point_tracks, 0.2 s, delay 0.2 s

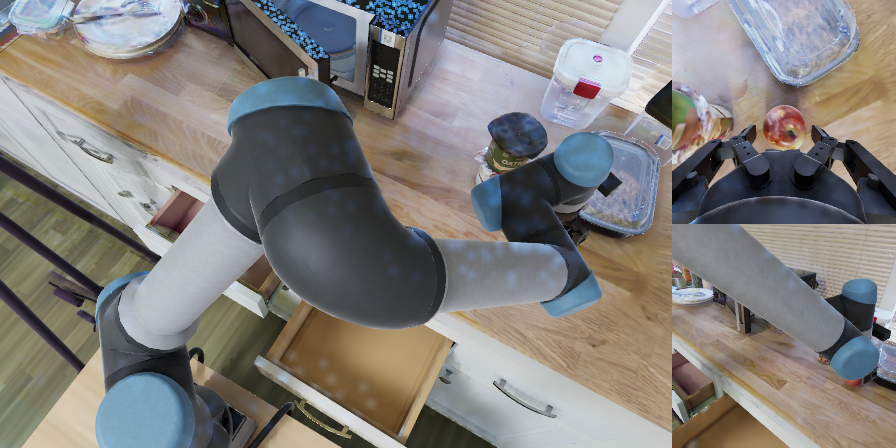R 411 -6 932, 22 30 93, 56 74 -37, 85. Camera 879, 0 -46 -89
0: (559.6, 199.4, 0.821)
1: (527.5, 201.6, 0.952)
2: (566.6, 241.0, 0.912)

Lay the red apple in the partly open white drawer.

0: (558.5, 201.0, 0.828)
1: (526.9, 203.0, 0.959)
2: (565.6, 242.2, 0.919)
